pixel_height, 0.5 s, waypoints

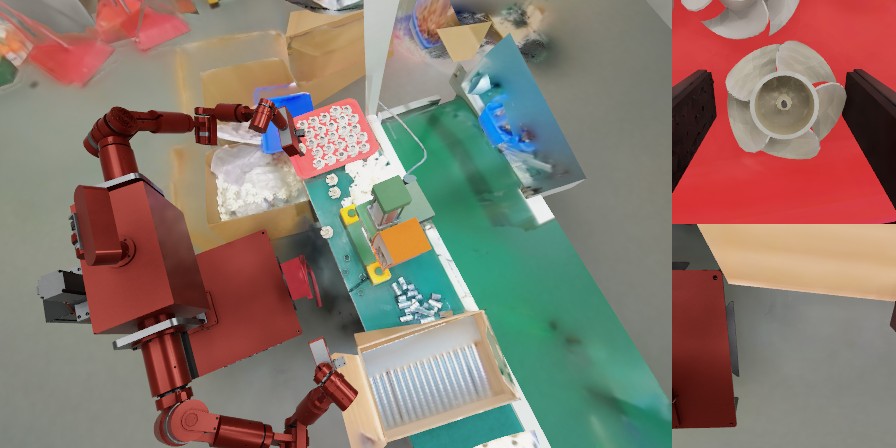R -22 1158 -100, 2 100 -3, 36 -3 -93, 94. L -142 1218 700, 26 97 5, 21 -1 -98, 52. Camera 1241, 0 95 30, 100 0 0

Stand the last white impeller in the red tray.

R329366083500500500500 L300146063501501500503
